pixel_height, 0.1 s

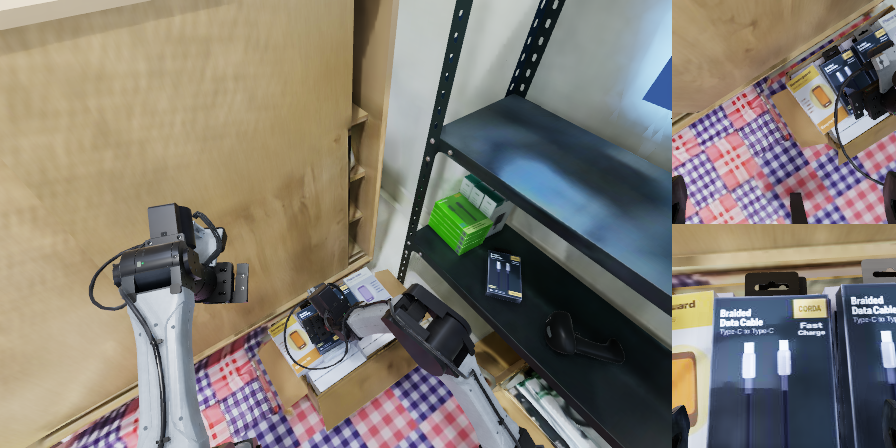R -50 949 476, -30 83 48, 85 0 53, 97. L -234 576 354, -1 90 44, 100 -1 4, 98. Camera 1264, -1 75 66, 100 2 0

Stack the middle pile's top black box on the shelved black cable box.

R321319301501503500501 L217288688
